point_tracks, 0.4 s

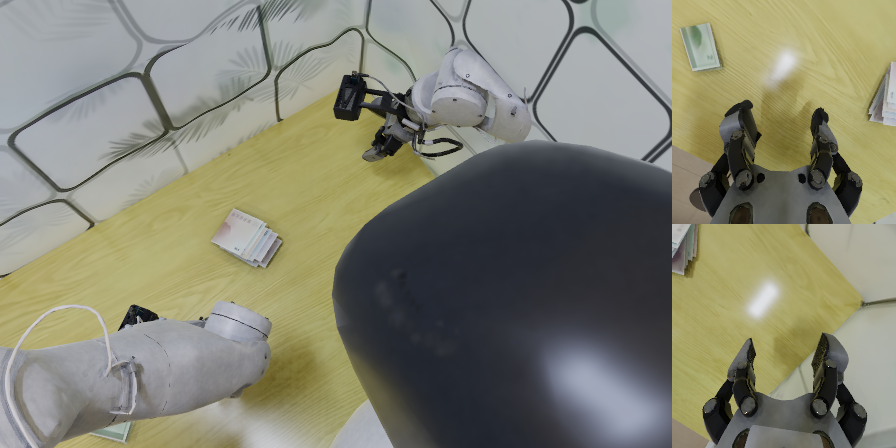R 65 -154 1071, -49 17 86, 25 -91 33, 83. L -223 198 957, -39 18 90, 34 -88 33, 73. Camera 1049, 0 -35 -94
0: (413.7, 113.9, 0.969)
1: (365.9, 161.9, 1.054)
2: (379.7, 111.4, 1.088)
10: (209.4, 350.1, 0.849)
11: (205.9, 322.1, 0.972)
12: (181.2, 378.5, 0.942)

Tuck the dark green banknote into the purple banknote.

0: (413.8, 113.9, 0.969)
1: (365.9, 162.2, 1.054)
2: (379.8, 111.4, 1.088)
10: (186.7, 377.7, 0.841)
11: (183.9, 346.4, 0.964)
12: (160.3, 405.5, 0.932)
